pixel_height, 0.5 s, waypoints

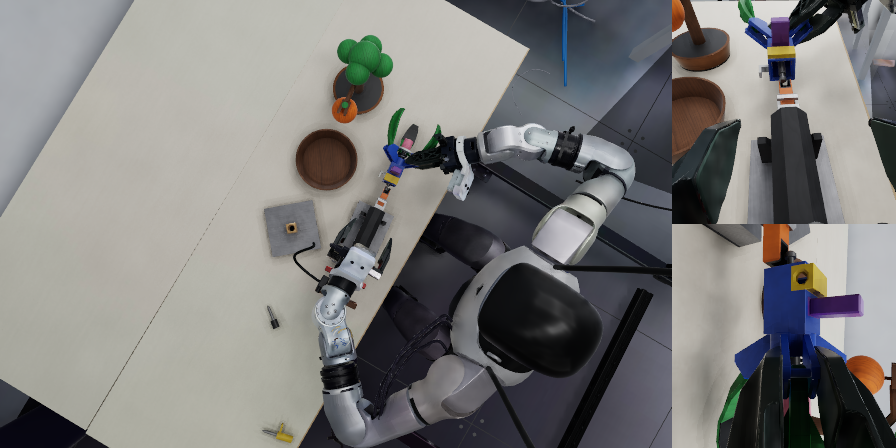R 153 987 156, -89 44 -12, -45 -87 20, 16. L 68 961 16, 48 35 81, 86 -1 -50, 70. Camera 1083, 0 100 4, 100 0 0

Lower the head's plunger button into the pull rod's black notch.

R412163087499501500485 L371234123500500500499
